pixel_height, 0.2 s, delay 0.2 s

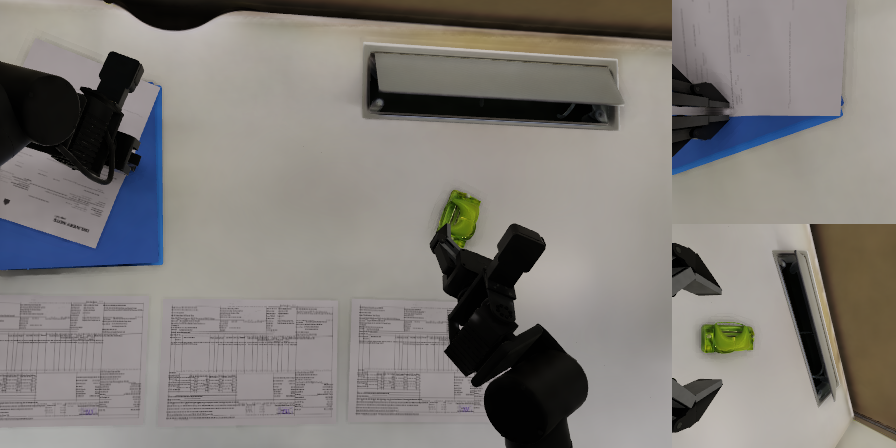R 318 819 52, 24 74 62, 93 0 -37, 90. L -241 923 185, 1 100 0, 95 -1 -31, 9. Camera 950, 12 99 9, 99 -12 0

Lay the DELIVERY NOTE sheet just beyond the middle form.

R472240131500500500499 L119159054500500500491
